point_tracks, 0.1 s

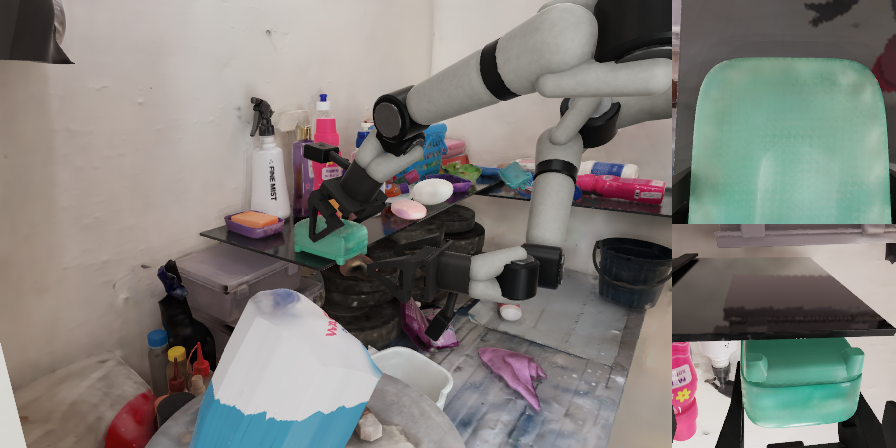R 81 56 745, -84 -13 52, -54 25 -80, 89. L -8 8 779, -44 67 59, 64 -23 74, 77. Camera 574, 0 -95 -31
0: (462.9, 274.1, 0.683)
1: (402.6, 249.4, 0.789)
2: (371.3, 271.4, 0.701)
10: (366.1, 175.3, 0.707)
11: (349.2, 222.3, 0.814)
12: (311.0, 236.3, 0.743)

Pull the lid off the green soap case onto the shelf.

0: (460.8, 280.5, 0.680)
1: (400.6, 253.1, 0.785)
2: (368.7, 276.1, 0.697)
10: (365.6, 177.3, 0.706)
11: (346.5, 225.3, 0.807)
12: (314.1, 237.2, 0.748)
